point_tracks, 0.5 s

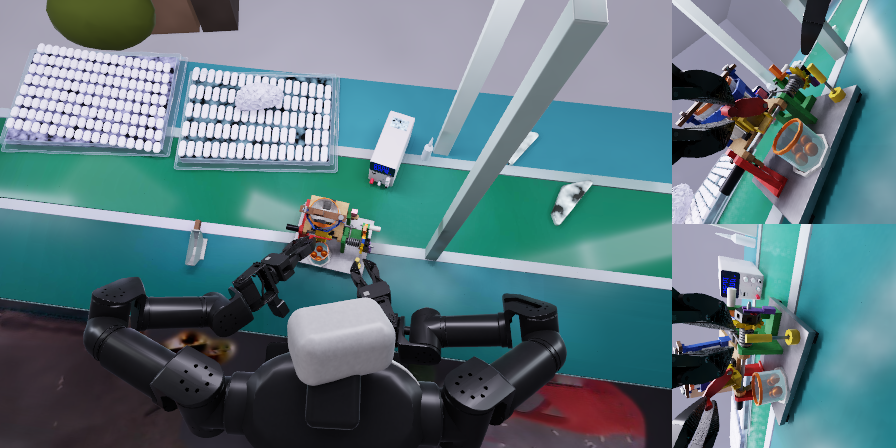R 71 116 1284, -25 -59 77, -96 26 -12, 20. L -76 47 1278, 61 -52 60, -74 -8 67, 19. Camera 1389, 0 -34 -94
0: (373.1, 292.0, 1.191)
1: (366.6, 261.5, 1.286)
2: (353.6, 265.2, 1.281)
10: (282.3, 263.1, 1.205)
11: (305.5, 239.1, 1.291)
12: (314.7, 240.5, 1.265)

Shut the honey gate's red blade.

0: (373.1, 292.0, 1.191)
1: (366.7, 261.4, 1.286)
2: (353.6, 265.1, 1.281)
10: (275.6, 261.5, 1.241)
11: (302.6, 238.8, 1.317)
12: (309.7, 239.8, 1.287)
